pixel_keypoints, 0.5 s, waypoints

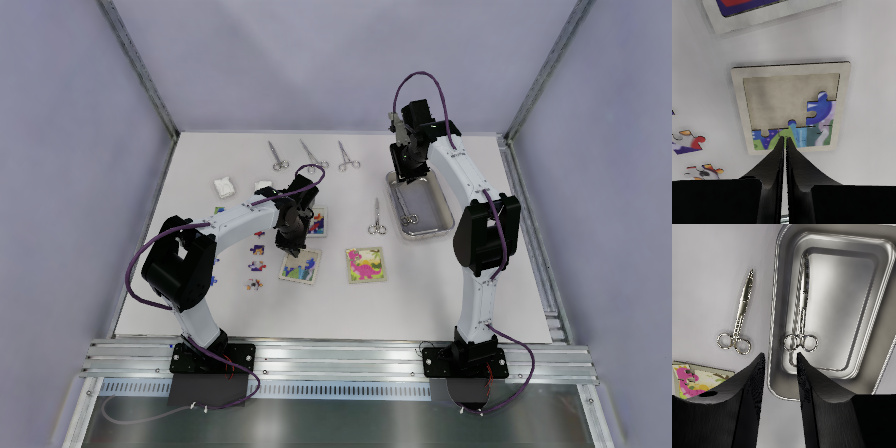R 184 -121 1008, -15 13 98, 96 -23 18, 24. L -108 74 991, 10 33 94, 97 17 -16, 0. Camera 942, 0 -52 -86

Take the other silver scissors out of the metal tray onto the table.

R589426568565451556581445559 L451522500
